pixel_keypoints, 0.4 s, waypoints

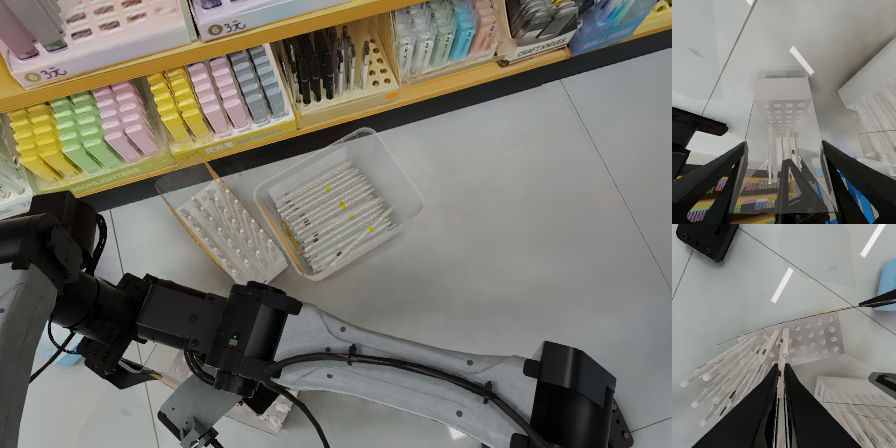R -115 187 642, -21 46 86, -75 -64 16, 8. L -208 149 654, 42 48 77, 46 -84 28, 76. Camera 792, 0 -31 -95

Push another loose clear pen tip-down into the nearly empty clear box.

R408687468417745471391708476 L243622472346606482294737480
